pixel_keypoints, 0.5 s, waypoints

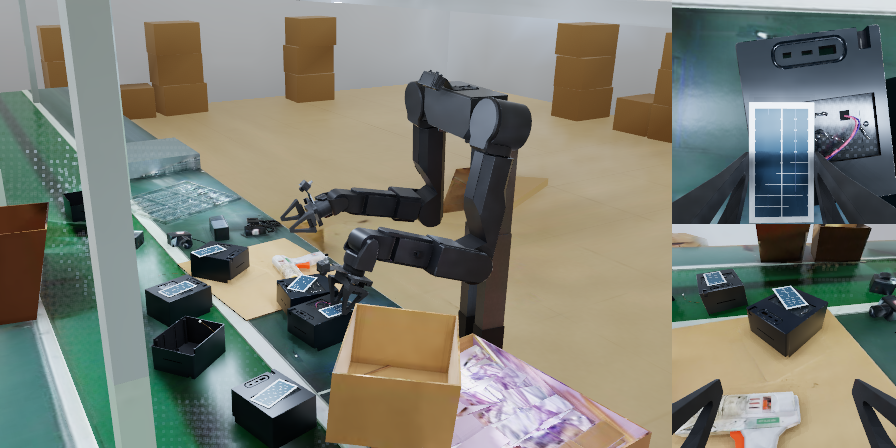R -144 -2 2119, -89 42 -17, -33 -34 88, 99. L 10 202 1720, -34 93 14, -52 -31 80, 49. Camera 867, 0 -94 -34

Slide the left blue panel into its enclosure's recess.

R488473499458508501448489497 L521556489499611497503627496
